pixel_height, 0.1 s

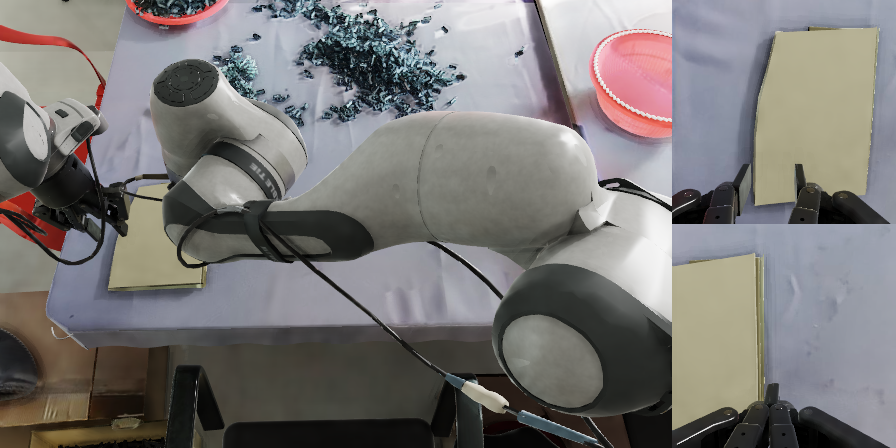R -173 802 524, -7 99 13, 100 7 5, 0. L -331 798 516, 22 97 2, 97 -22 6, 40. Camera 871, 2 83 55, 100 -2 0

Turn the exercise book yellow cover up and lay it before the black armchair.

R214229066500500500500 L109231073500500500499
